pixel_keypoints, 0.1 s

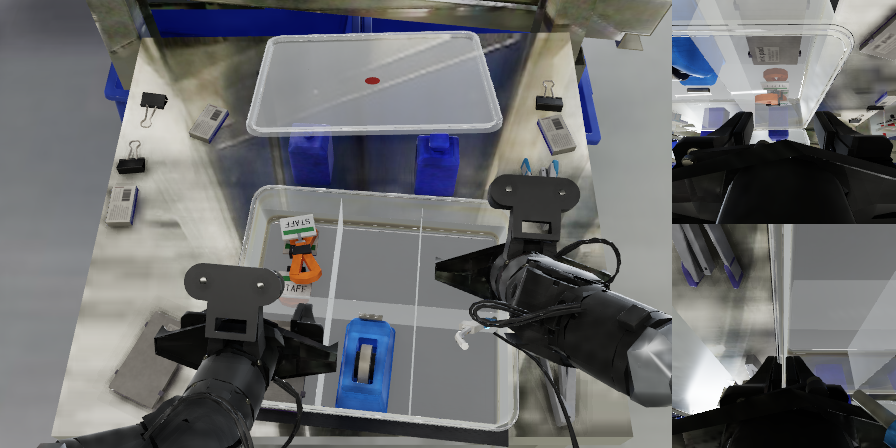R 184 42 698, 11 -9 99, -99 -7 10, 3. L -69 87 651, 10 -30 95, -99 -8 8, 61. Camera 705, -5 -49 -87

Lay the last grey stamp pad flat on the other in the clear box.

R695590500683560500665558500 L342691493350622504433647494
